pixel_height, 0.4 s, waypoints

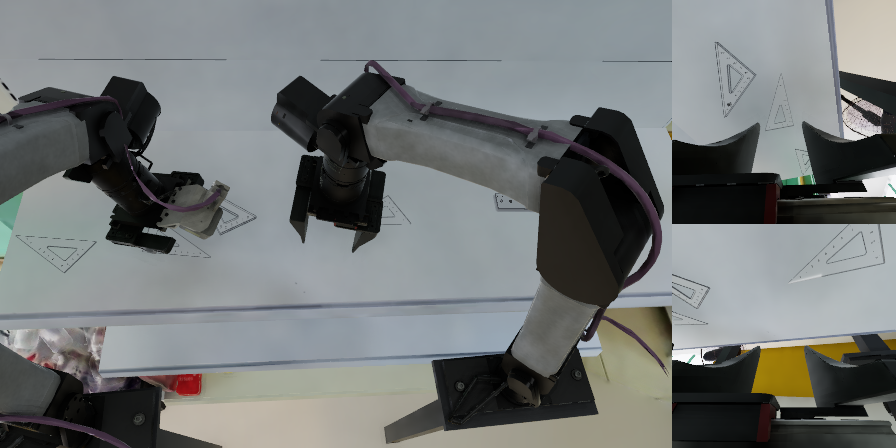R 25 626 304, -6 100 5, 99 6 -14, 71. L -226 653 323, 33 94 -8, -28 2 -96, 67. Camera 713, 5 89 46, 100 -5 0

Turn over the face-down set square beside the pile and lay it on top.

R330237087500500500501 L171235050496504497499
